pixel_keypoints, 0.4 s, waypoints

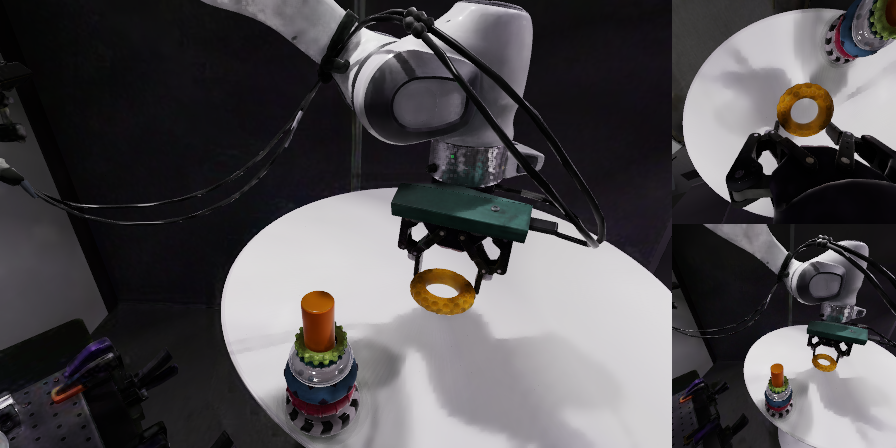R 160 83 532, 2 86 51, -89 -22 40, 82. Camera 481, -2 -87 -49

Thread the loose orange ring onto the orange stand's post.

R569407360585550382541532360
